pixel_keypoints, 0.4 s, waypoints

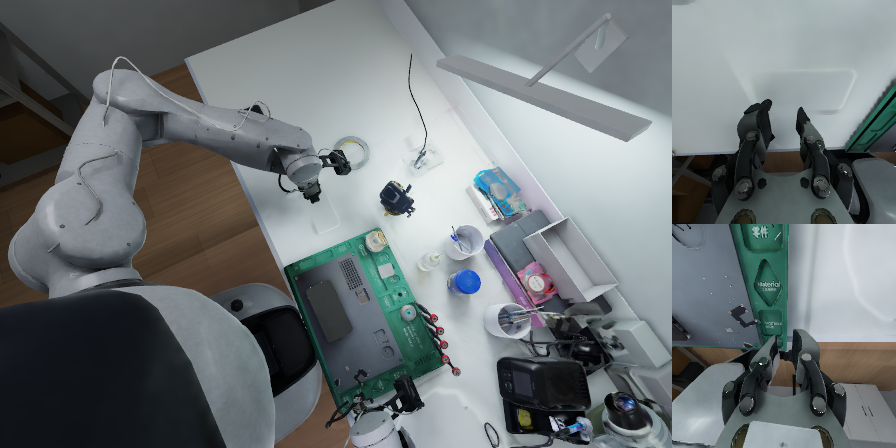R 67 439 768, -3 24 97, 40 89 -21, 19. L -68 -85 923, 6 25 97, 42 87 -25, 30. Camera 911, 0 -28 -96

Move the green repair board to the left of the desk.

R534800500525762499530783501 L510497464515522470510503467
